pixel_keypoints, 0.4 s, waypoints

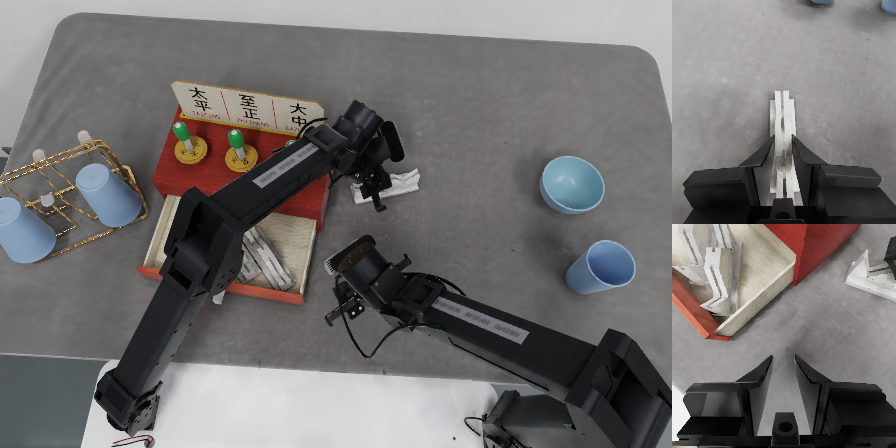R 33 109 857, -30 0 96, 81 -54 25, 30. L 96 -86 945, 53 18 83, 26 90 -36, 20. Camera 876, 2 -38 -92

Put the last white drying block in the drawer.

R549616504506605498530578500 L505399289543432321537416316
